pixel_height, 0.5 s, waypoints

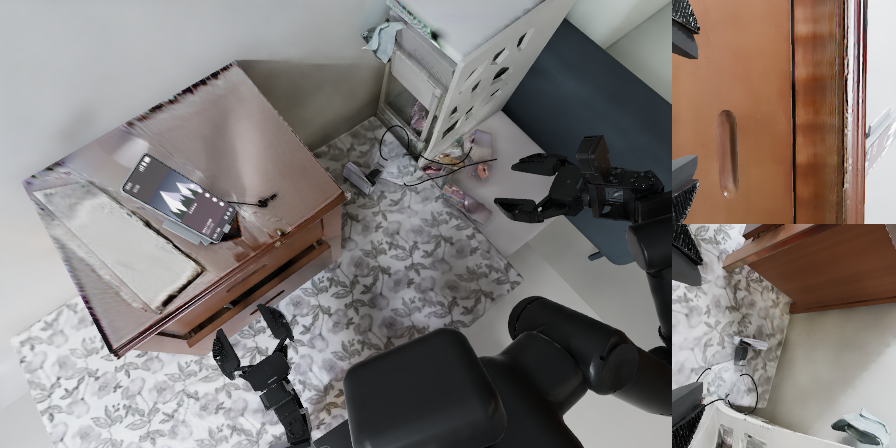R 348 755 357, -68 61 40, 53 3 85, 82. L -206 825 92, -55 -1 84, 84 3 55, 82. Camera 1167, 0 94 33, 100 0 0

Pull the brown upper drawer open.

L252309352503493499500
